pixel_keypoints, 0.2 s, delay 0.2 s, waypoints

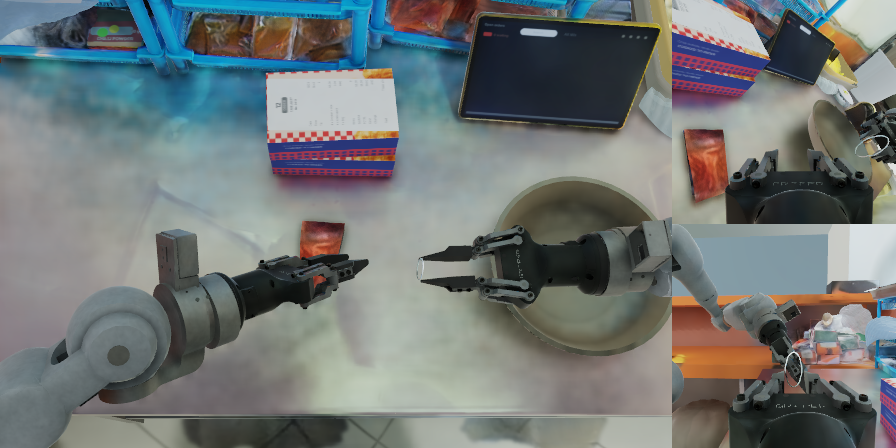R 107 52 722, -100 3 -3, -4 -93 36, 24. L 18 45 786, 77 -22 60, 64 12 -76, 36. Camera 872, 2 -35 -94

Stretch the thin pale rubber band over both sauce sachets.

R699561498596592500593542498 L429582497532560468516555463
